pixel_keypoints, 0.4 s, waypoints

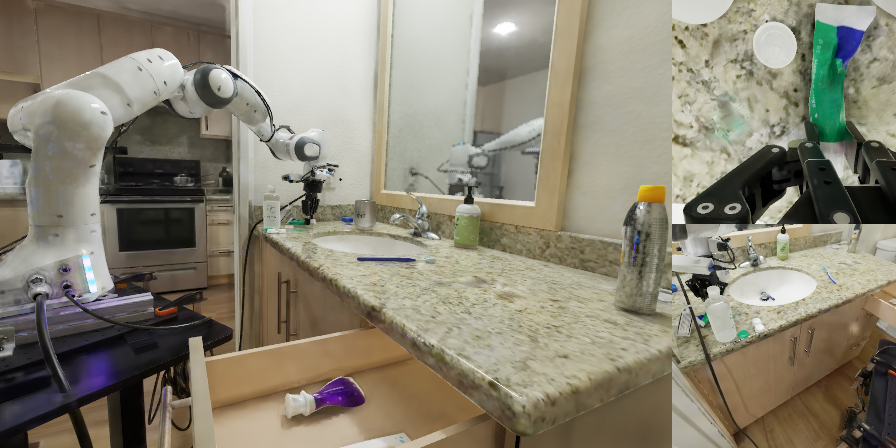R -107 -11 1292, -14 98 17, 29 -12 95, 24. Camera 192, 3 -99 -14

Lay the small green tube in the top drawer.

R483432449478481457479480441
